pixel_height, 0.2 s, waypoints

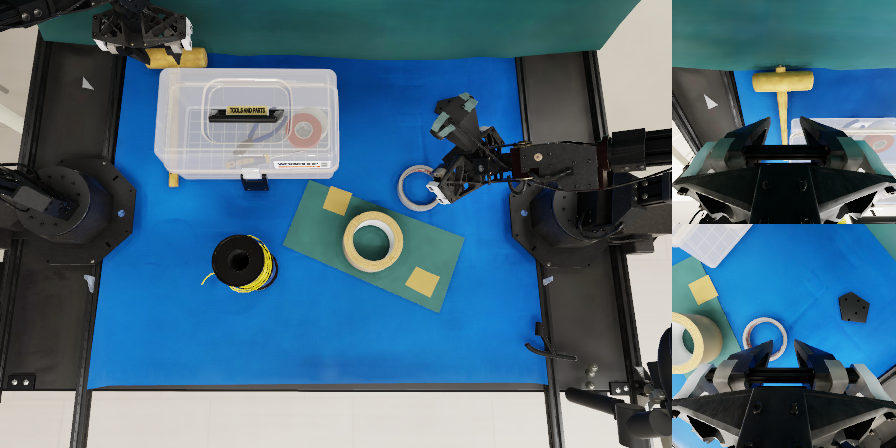R 229 735 262, -32 90 28, 67 1 74, 34. L -299 695 455, 0 100 8, 100 -1 3, 50. Camera 793, 4 98 20, 100 -4 0

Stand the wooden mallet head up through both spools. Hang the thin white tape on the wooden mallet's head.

R440167058500500500499 L163061084500499500500
